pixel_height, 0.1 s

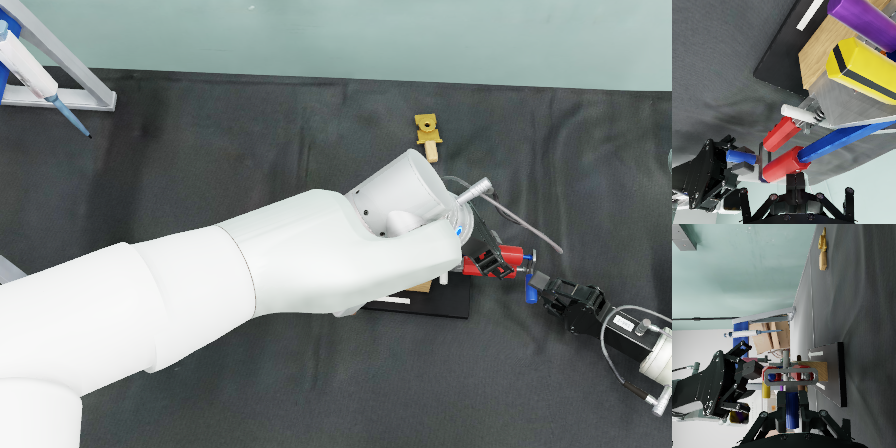R 232 878 360, -83 4 56, 5 100 0, 11. L 170 835 396, 47 84 26, -42 -4 91, 0. Camera 955, 0 89 45, 100 0 0

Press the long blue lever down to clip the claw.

R539285078499500500489 L490241120500500500500
